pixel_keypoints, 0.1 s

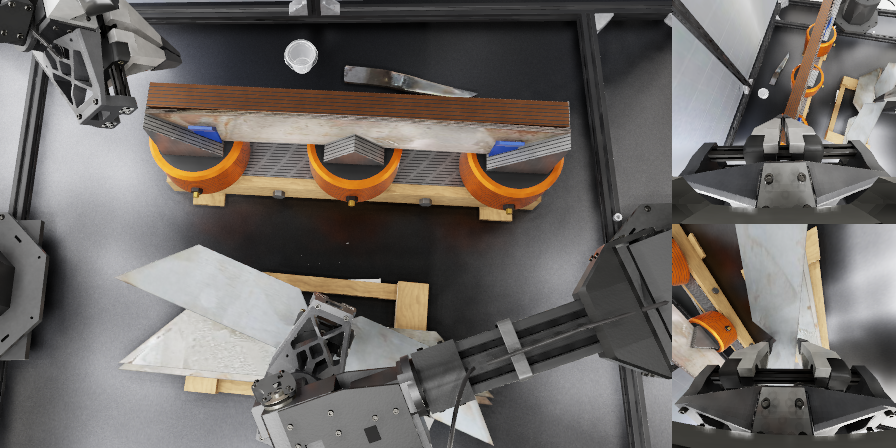R -26 139 674, 4 -9 100, -39 92 9, 44. L -169 -169 609, 62 -4 78, 28 94 -18, 0. Camera 805, -1 -26 -97

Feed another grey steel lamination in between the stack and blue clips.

R479777397487667414461726413 L219215501
